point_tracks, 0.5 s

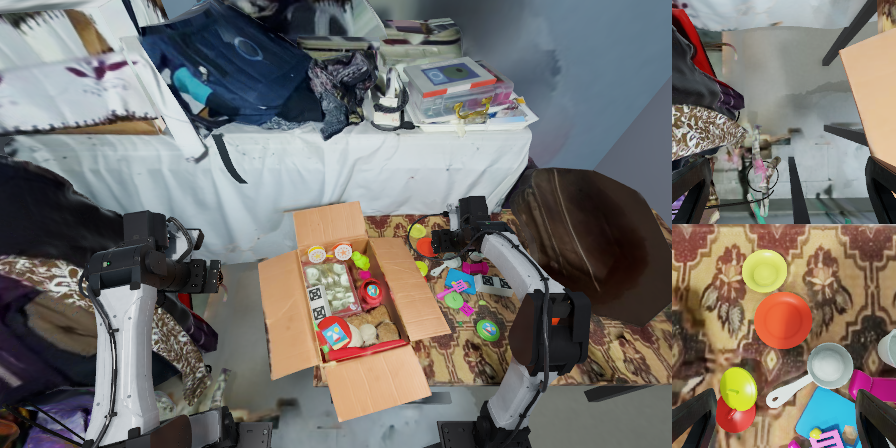R 342 58 919, -3 15 99, 100 -5 3, 87. L -312 122 670, 1 24 97, 100 -1 0, 98. Camera 882, 0 -65 -76
0: (464.8, 239.0, 0.801)
1: (430.1, 243.6, 0.918)
2: (464.3, 241.9, 0.921)
10: (167.3, 274.5, 0.553)
11: (223.3, 278.3, 0.670)
12: (170.6, 278.7, 0.670)

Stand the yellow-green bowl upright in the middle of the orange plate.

0: (449.6, 231.1, 0.860)
1: (418.6, 234.2, 0.978)
2: (450.4, 232.4, 0.982)
